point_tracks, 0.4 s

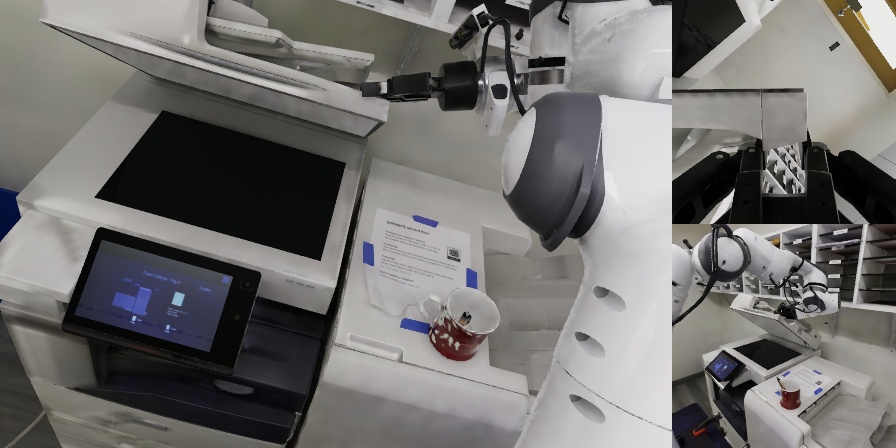R 51 -208 806, -100 5 0, 1 10 -99, 29. Camera 727, 21 -68 -70
0: (445.1, 87.6, 0.806)
1: (367.5, 93.4, 0.830)
2: (369.7, 88.5, 0.781)

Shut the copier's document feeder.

0: (429.8, 129.9, 0.804)
1: (353.8, 141.2, 0.823)
2: (353.8, 142.3, 0.803)
